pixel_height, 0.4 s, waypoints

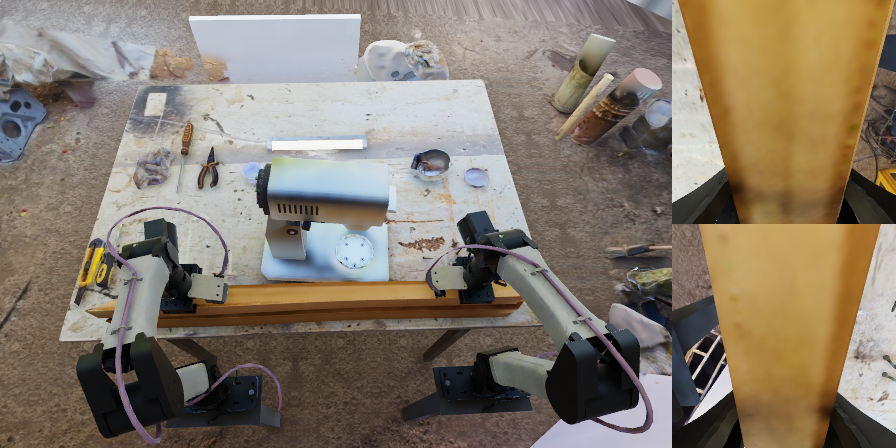R 304 856 304, 0 100 1, -3 -1 100, 43. L -329 857 285, -1 100 1, 3 1 -100, 51. Camera 976, 0 87 49, 100 -1 0

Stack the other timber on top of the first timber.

R463292120499500499533 L193299118499500499525
